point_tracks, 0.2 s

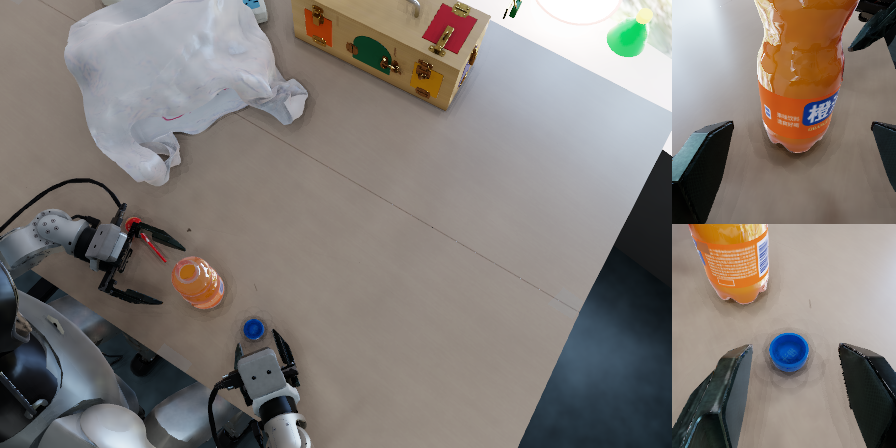R -112 172 910, -32 -69 65, 93 -35 10, 49. L -250 74 934, 92 37 13, -32 90 -30, 81. Camera 971, 0 -30 -95
0: (280.1, 417.3, 0.832)
1: (235.2, 352.3, 0.907)
2: (280.5, 334.8, 0.914)
10: (88.1, 244.2, 0.919)
11: (153.1, 305.9, 0.918)
12: (180.4, 242.7, 0.949)

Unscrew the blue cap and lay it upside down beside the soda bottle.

0: (280.5, 426.3, 0.813)
1: (233.4, 358.6, 0.886)
2: (280.7, 340.6, 0.894)
10: (64.5, 232.4, 0.905)
11: (130.1, 295.6, 0.904)
12: (159.0, 231.0, 0.934)
